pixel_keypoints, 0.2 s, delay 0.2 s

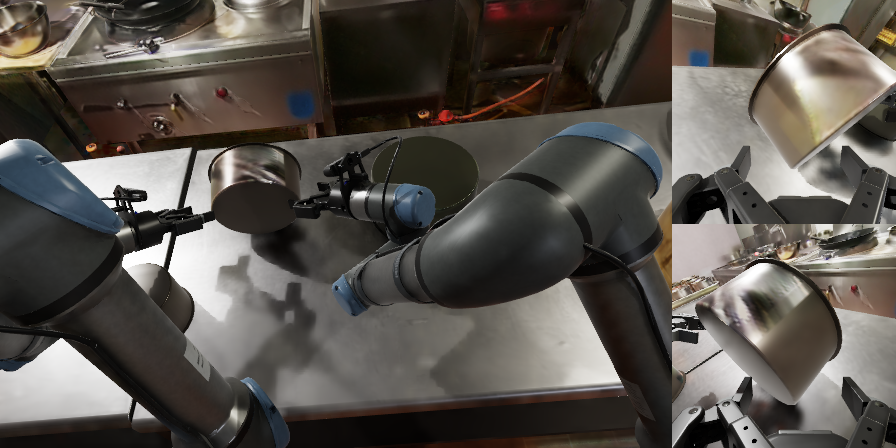R -72 -65 966, -71 -12 69, 65 -47 59, 88. L -302 -26 971, 66 -28 69, 74 13 -66, 88. Camera 827, -10 -62 -78

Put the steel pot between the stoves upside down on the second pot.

R503471510449481514481445507 L326507503388491509361477501
